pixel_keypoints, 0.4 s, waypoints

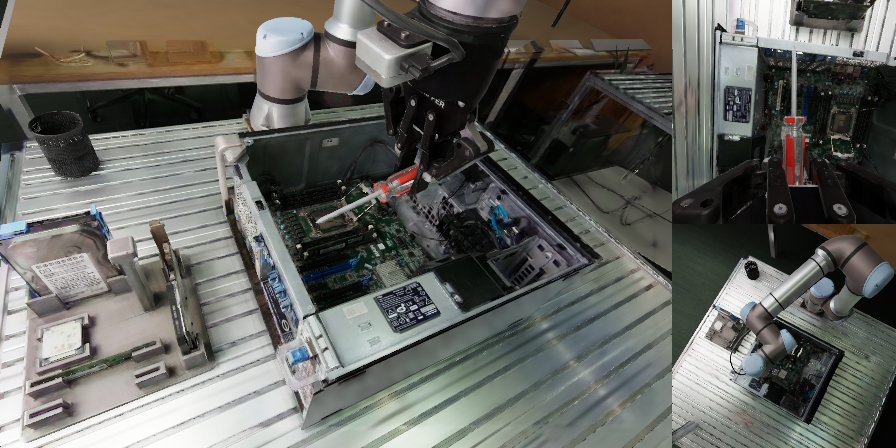R 88 -56 392, -7 62 78, -52 -69 50, 26. Camera 515, 16 -66 -73

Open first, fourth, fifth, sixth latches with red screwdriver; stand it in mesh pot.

R440148481472328517464315485
